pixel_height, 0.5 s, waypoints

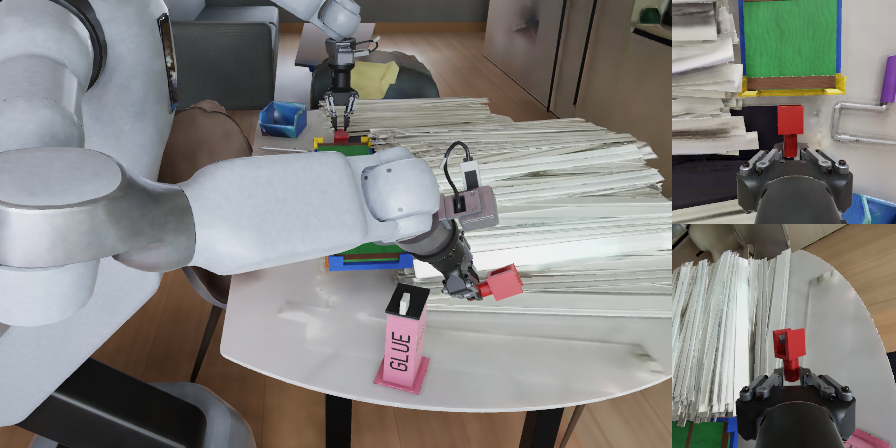R 211 502 714, 50 75 43, 4 48 -88, 23. L 16 550 1495, 0 100 -1, -100 0 -9, 20. Camera 604, 0 48 88, 100 -1 0

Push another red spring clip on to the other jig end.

R438261132432431458482 L340134055500500500486
